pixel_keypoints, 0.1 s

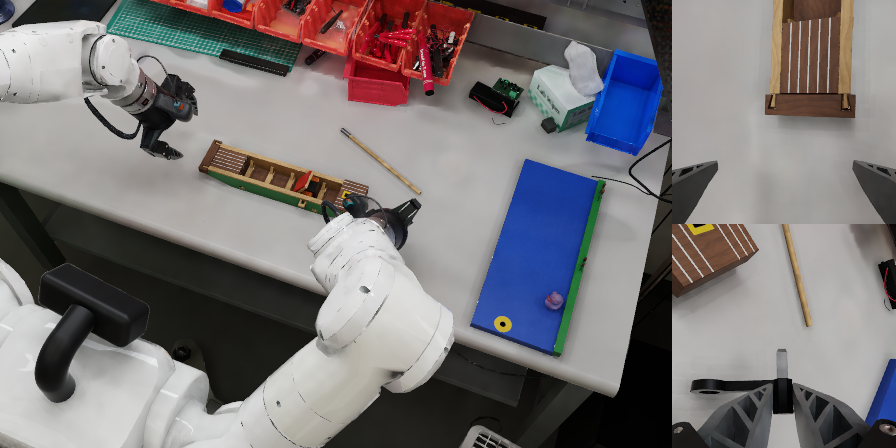R 115 2 1289, 32 -16 93, 69 -64 -34, 11. L -289 -174 1374, 31 30 90, -30 93 -21, 81. Camera 1181, 0 -51 -86

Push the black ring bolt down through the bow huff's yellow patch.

R542514500557502498563490501 L316323500341400500359329500
